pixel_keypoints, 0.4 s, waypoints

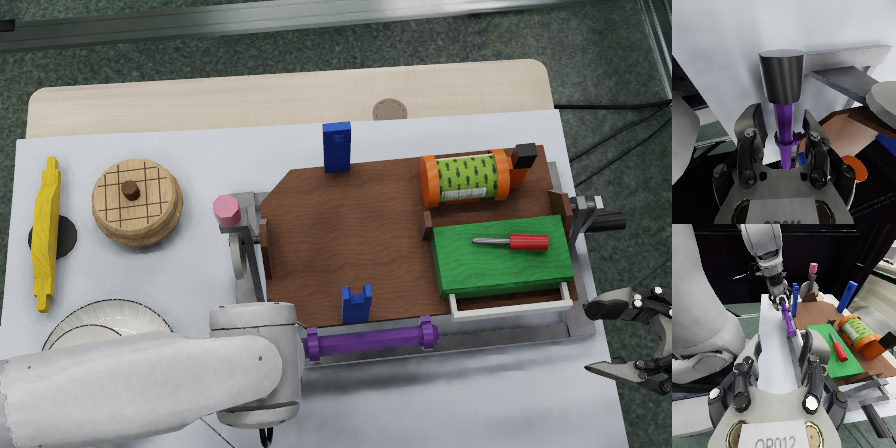R 254 113 781, -99 -3 10, 6 -93 37, 55. L -72 150 924, -2 12 99, -11 -99 12, 51. Camera 1014, 0 -37 -93

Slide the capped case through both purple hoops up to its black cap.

R869676500756729499751612501 L325713489342656491348753490
